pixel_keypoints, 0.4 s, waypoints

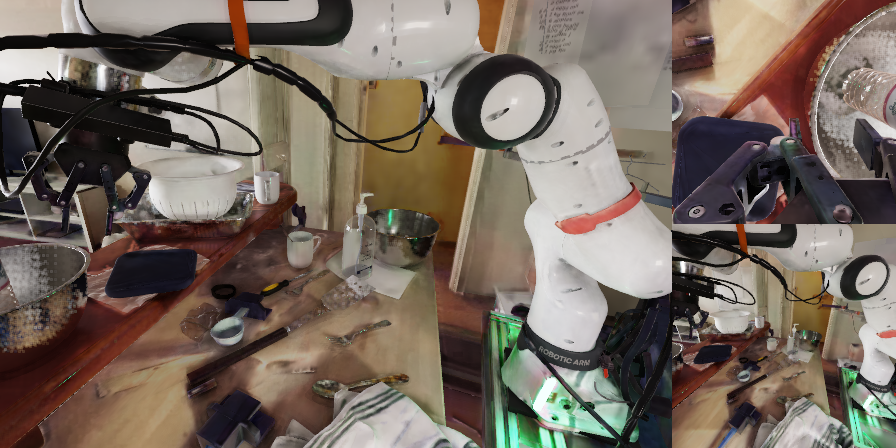R -354 2 461, -27 94 23, -81 -9 -58, 45. Camera 522, 4 -92 -38

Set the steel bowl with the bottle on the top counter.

R262376495279504492225498498
